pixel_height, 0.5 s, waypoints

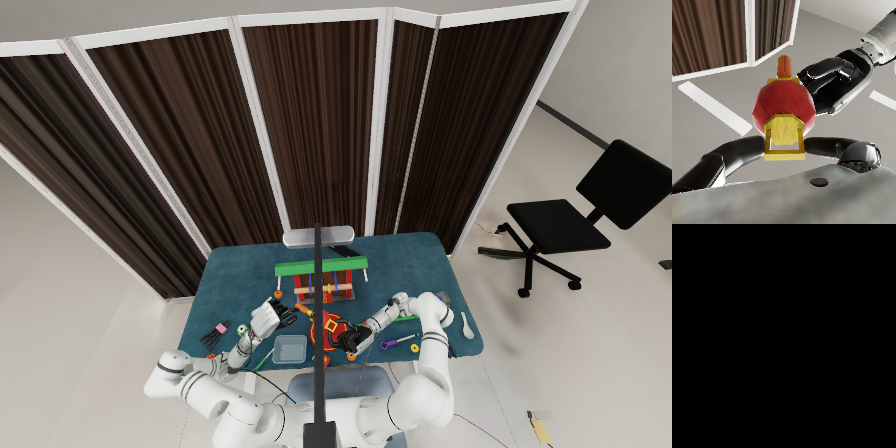R -40 857 344, -79 -46 39, -50 13 -86, 30, tips 2 102 112, -9 126 137, -14 82 80, -29 82 69, -48 84 66. L -160 823 374, 88 38 28, 33 -92 20, 30, tips -4 96 112, 14 121 137, 14 82 76, 29 81 63, 47 85 58. Camera 1255, -3 73 69, 100 4 0

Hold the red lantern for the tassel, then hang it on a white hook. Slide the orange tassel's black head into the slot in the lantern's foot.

R337323402486501491470t500500500i500499500 L281320395478478511507t500500499i500499500m500500500
